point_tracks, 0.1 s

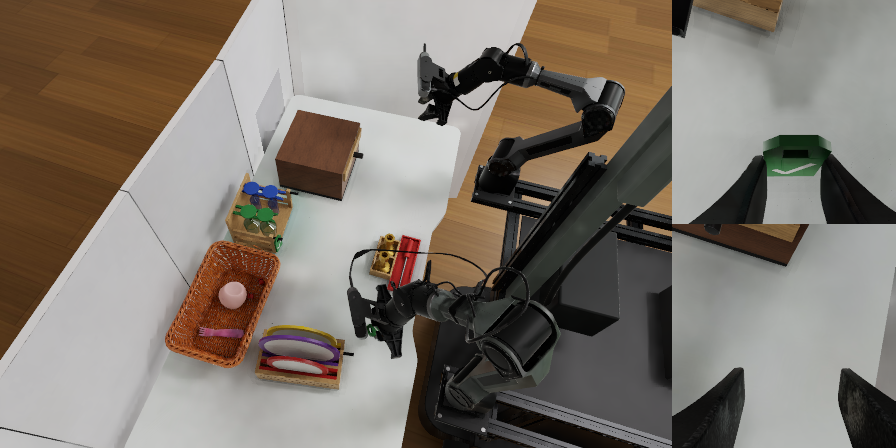R 233 -309 1199, -48 28 83, 5 -94 34, 48. L 100 249 1057, -20 47 86, -16 -88 44, 29. Camera 1107, 0 -52 -85
0: (454.1, 85.3, 1.099)
1: (423.0, 120.0, 1.187)
2: (422.7, 98.5, 1.211)
10: (394.1, 314.3, 0.954)
11: (376.0, 319.2, 1.068)
12: (380.3, 339.6, 1.046)

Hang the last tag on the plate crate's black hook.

0: (454.1, 85.4, 1.099)
1: (423.0, 120.2, 1.187)
2: (422.7, 98.6, 1.211)
10: (399.0, 324.4, 0.939)
11: (376.6, 333.0, 1.045)
12: (377.6, 341.7, 1.036)
